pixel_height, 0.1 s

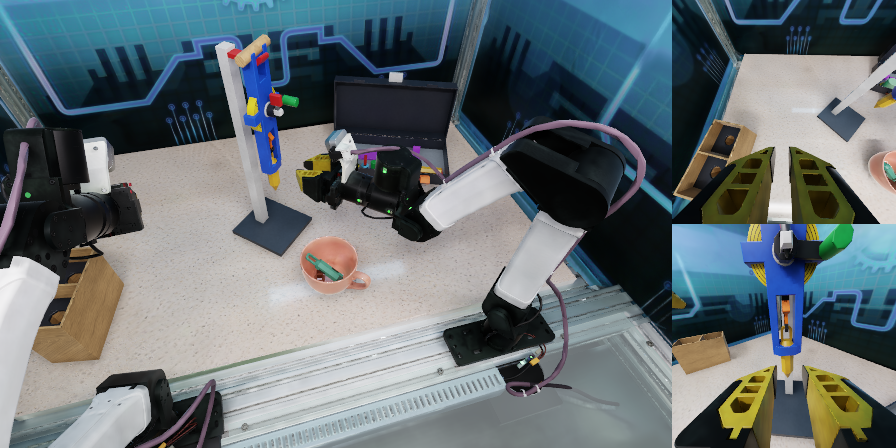R -59 477 558, -90 -2 44, 44 1 90, 27. L -329 417 401, -21 64 74, 96 0 27, 15. Camera 694, 0 75 66, 100 0 0

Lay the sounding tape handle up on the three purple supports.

R300154257509501518499 L119208277500500500499
